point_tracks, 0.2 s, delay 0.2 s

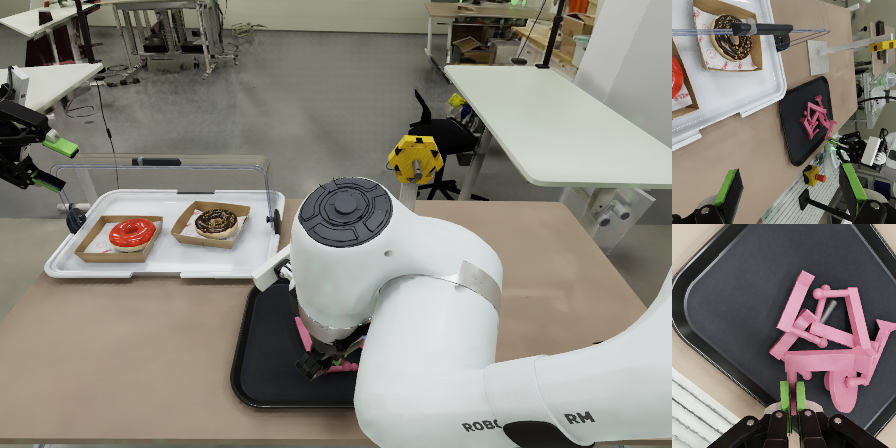R 0 189 568, -2 58 82, 68 -60 43, 8. L -428 -85 625, 80 45 39, 59 -55 -59, 88. Camera 581, 2 -79 -62
0: (338.3, 323.4, 0.470)
1: (329.8, 360.8, 0.562)
2: (342.8, 346.5, 0.574)
10: (-18.0, 130.6, 0.578)
11: (75.6, 148.8, 0.593)
12: (63.0, 191.2, 0.656)

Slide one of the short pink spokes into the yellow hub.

0: (344.8, 302.1, 0.475)
1: (334.4, 343.1, 0.566)
2: (344.3, 334.2, 0.575)
10: (-18.0, 130.7, 0.578)
11: (75.5, 148.8, 0.593)
12: (62.9, 191.2, 0.656)
